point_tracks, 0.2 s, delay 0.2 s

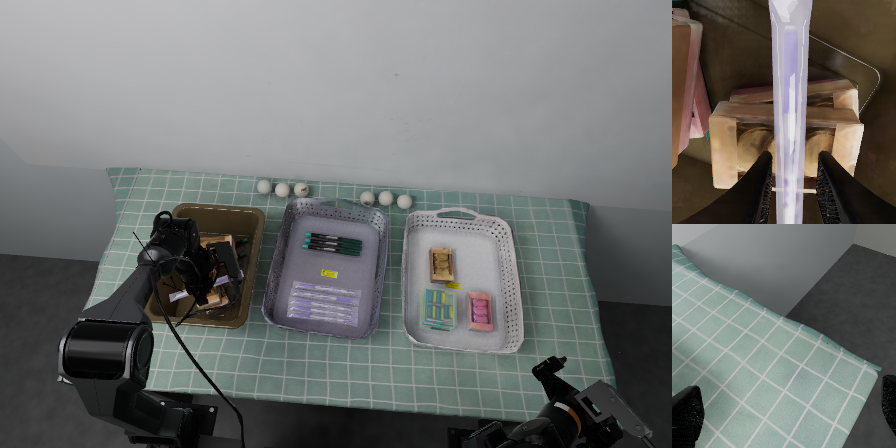R 442 293 758, 67 -12 74, 56 73 -39, 100. L -292 134 938, -2 50 87, 36 81 -46, 25. Camera 980, 2 -49 -87
0: (565.3, 418.2, 0.670)
1: (557.9, 359.1, 0.781)
2: (610.6, 418.3, 0.734)
10: (189.0, 261.9, 0.834)
11: (206.5, 293.6, 0.928)
12: (202.0, 275.9, 0.948)

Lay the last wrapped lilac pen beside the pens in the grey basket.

0: (565.1, 418.2, 0.670)
1: (557.8, 359.1, 0.781)
2: (610.6, 418.3, 0.734)
10: (191.4, 261.2, 0.840)
11: (208.7, 292.4, 0.934)
12: (204.3, 275.3, 0.954)
